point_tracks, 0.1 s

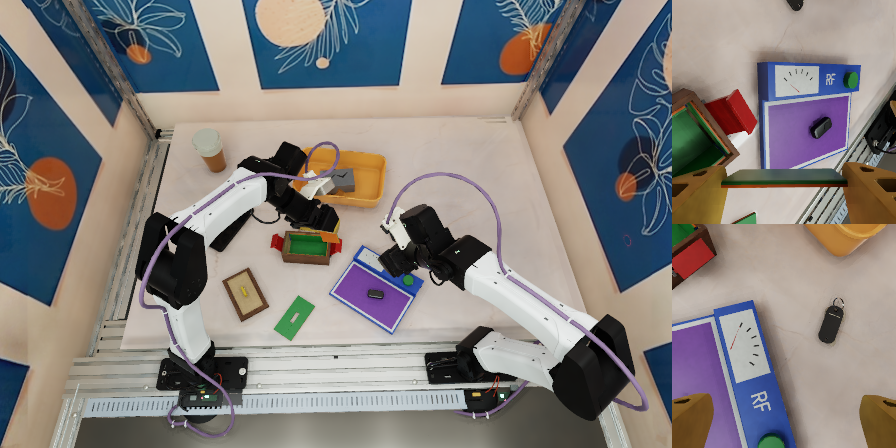R 148 55 919, -26 -5 96, 79 -59 18, 74. L -25 10 941, 65 49 59, 65 4 -76, 59. Camera 961, -2 -51 -86
0: (424.9, 254.0, 0.803)
1: (384.6, 260.1, 0.910)
2: (415.3, 235.7, 0.928)
10: (288.9, 202.0, 0.871)
11: (336.2, 229.2, 0.911)
12: (315.0, 227.6, 0.971)

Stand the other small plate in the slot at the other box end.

0: (446.9, 233.2, 0.807)
1: (401.3, 242.7, 0.909)
2: (433.3, 222.8, 0.935)
10: (275.6, 201.3, 0.863)
11: (318.2, 232.0, 0.916)
12: (305.4, 218.9, 0.968)
